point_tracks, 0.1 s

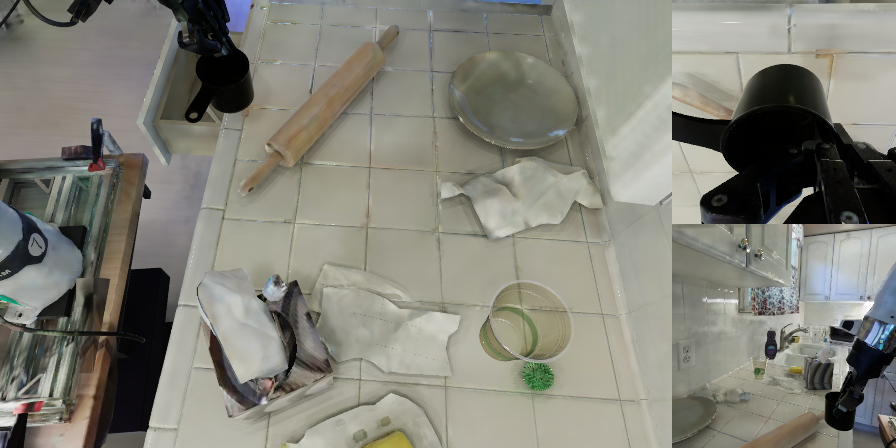R -157 -249 634, 33 45 83, 8 -89 45, 8. Camera 595, 0 -45 -89
0: (177.8, -19.9, 0.535)
1: (227.9, 61.8, 0.628)
2: (231.5, 48.4, 0.640)

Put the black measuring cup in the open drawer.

0: (160.4, -32.0, 0.546)
1: (213.5, 47.8, 0.640)
2: (216.3, 38.4, 0.649)
